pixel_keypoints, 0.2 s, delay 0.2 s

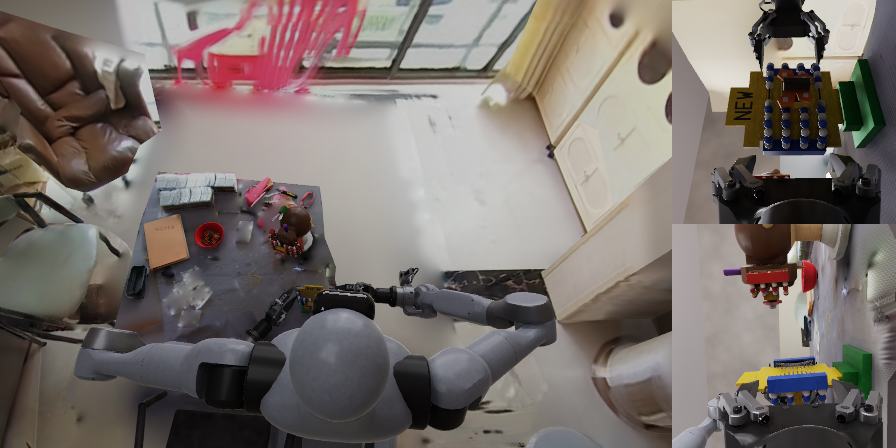R 3 222 1264, -100 -6 2, -2 52 85, 83. L -136 225 1262, 62 -68 40, 0 51 86, 83. Camera 1291, 1 -52 -86

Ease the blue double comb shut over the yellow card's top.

R544606501507592498507612505 L429654494457620498453601491
